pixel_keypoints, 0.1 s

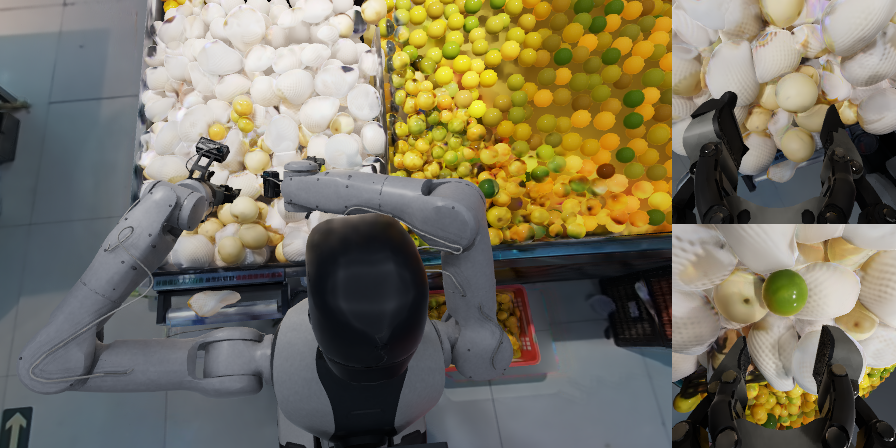R -58 -135 1047, 5 -23 97, -2 -97 -23, 60. L -284 -94 975, 11 -24 97, 94 33 -2, 67. Camera 1172, -1 -29 -96

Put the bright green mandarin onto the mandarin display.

R472429524477446522476398521 L368457500406455500372436500
